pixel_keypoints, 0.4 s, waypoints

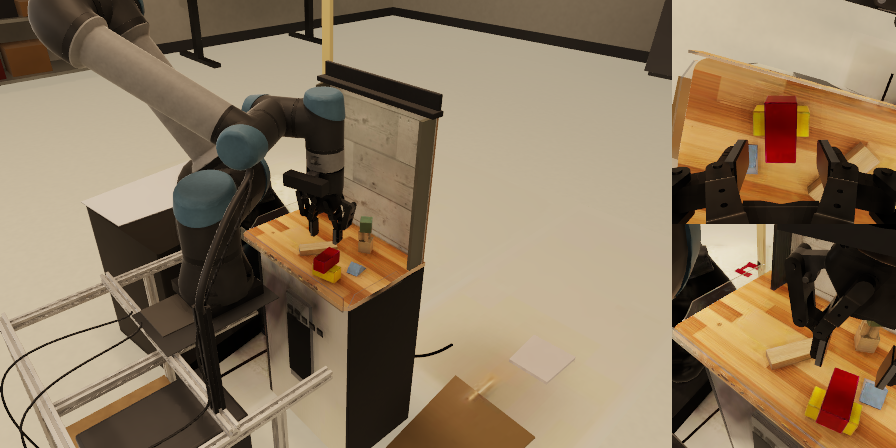R -22 18 1126, -1 86 51, -83 -29 47, 48. Camera 713, 0 -86 -52

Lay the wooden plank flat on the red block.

R489412482505498481476483484
